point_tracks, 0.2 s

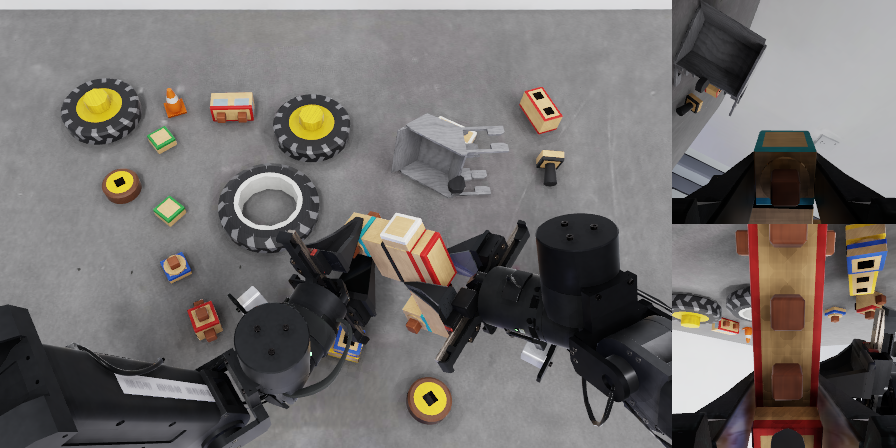R 91 53 630, -69 -15 70, -56 72 -40, 31. L 29 13 639, 48 -73 48, -41 -67 -61, 31. Camera 716, 1 -51 -86
0: (526.2, 302.1, 0.545)
1: (434.0, 256.4, 0.640)
2: (409.6, 293.1, 0.619)
10: (306.3, 326.9, 0.581)
11: (353.1, 219.7, 0.624)
12: (371.5, 251.3, 0.655)

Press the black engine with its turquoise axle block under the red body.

0: (527.6, 301.9, 0.540)
1: (427.6, 265.9, 0.629)
2: (417.9, 280.3, 0.621)
10: (305.9, 326.5, 0.581)
11: (357.3, 228.4, 0.633)
12: (364.7, 240.7, 0.645)
